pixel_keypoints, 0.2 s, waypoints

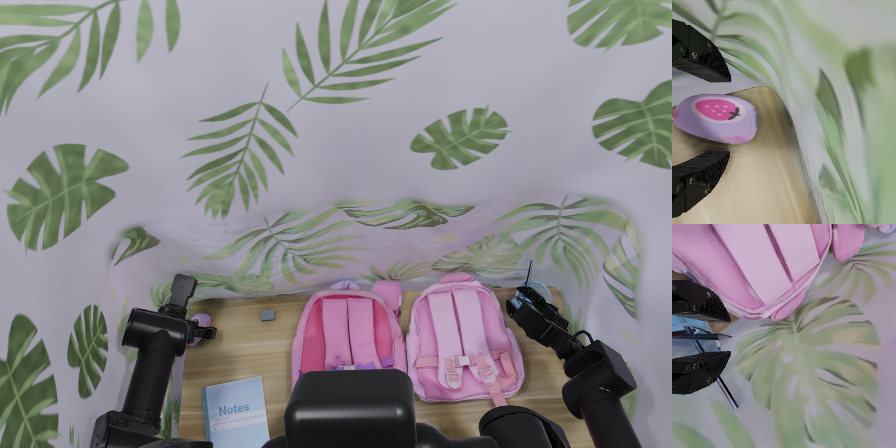R 453 185 1433, -22 -37 90, 58 -79 -18, 33. L -370 273 1509, 7 16 98, 97 23 -11, 78. Camera 1474, -1 -47 -88

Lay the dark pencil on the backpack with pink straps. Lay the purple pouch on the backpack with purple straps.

R706648500677616498682606502 L345655500371658501350650499
